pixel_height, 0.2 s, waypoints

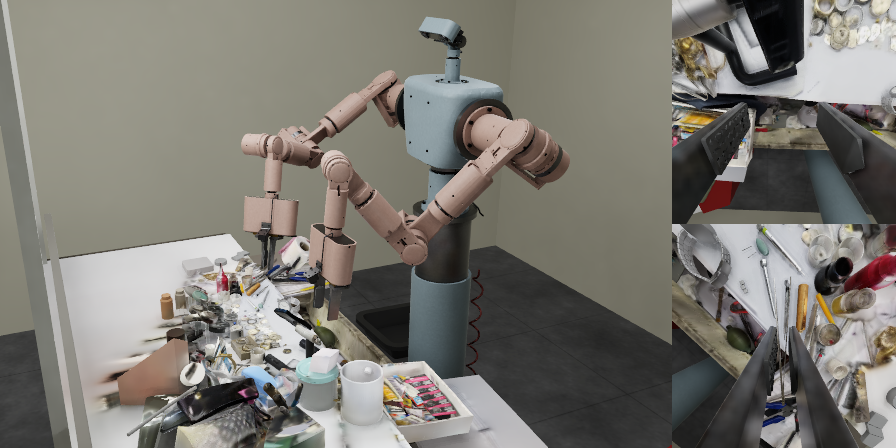R -189 760 1757, -7 96 -25, -95 1 30, 10. L -24 734 1441, -10 99 -4, -47 -1 88, 64. Camera 908, 0 34 94, 100 0 0

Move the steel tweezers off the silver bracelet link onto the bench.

R255259147500509500490 L312303172498530505488
